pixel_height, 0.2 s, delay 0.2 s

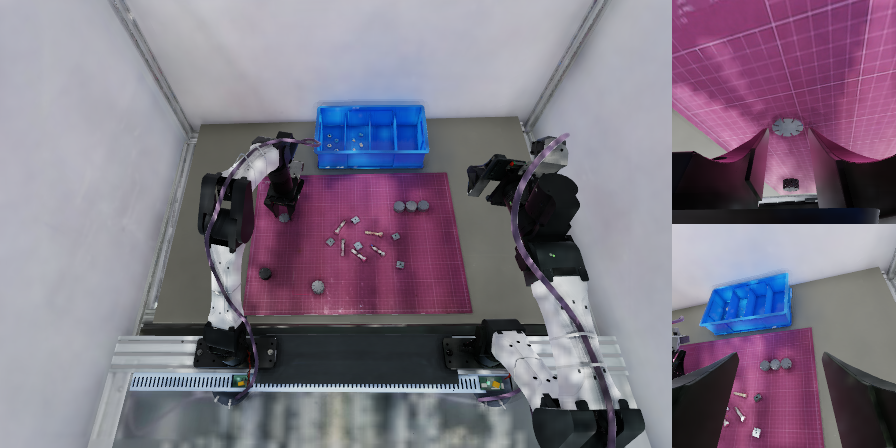R 299 635 464, -6 17 98, 96 28 1, 84. L -196 937 556, 0 100 -1, 97 0 -24, 38. Camera 957, -4 88 48, 100 4 0

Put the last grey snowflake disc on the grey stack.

R492172323500500500500 L285214014500500500501
